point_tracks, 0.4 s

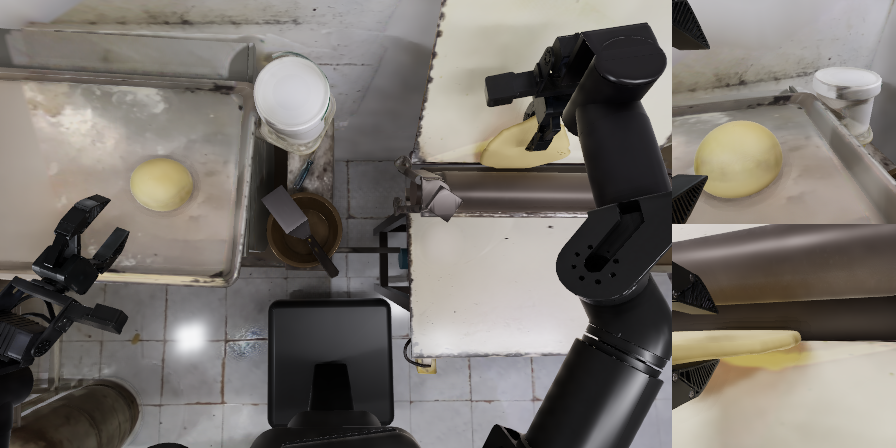R 420 -186 777, 20 28 94, -1 -96 29, 41. L -402 -29 669, 29 -78 55, -18 52 84, 103. Camera 931, 2 -11 -99
0: (551.0, 104.2, 0.664)
1: (533.5, 150.2, 0.768)
2: (528.8, 124.9, 0.786)
10: (74.2, 262.9, 0.604)
11: (128.9, 225.5, 0.721)
12: (107.4, 188.5, 0.618)

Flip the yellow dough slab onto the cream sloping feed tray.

0: (553.2, 95.6, 0.652)
1: (533.2, 137.7, 0.763)
2: (530.6, 110.0, 0.773)
10: (74.2, 262.9, 0.604)
11: (128.9, 225.4, 0.721)
12: (107.4, 188.5, 0.618)
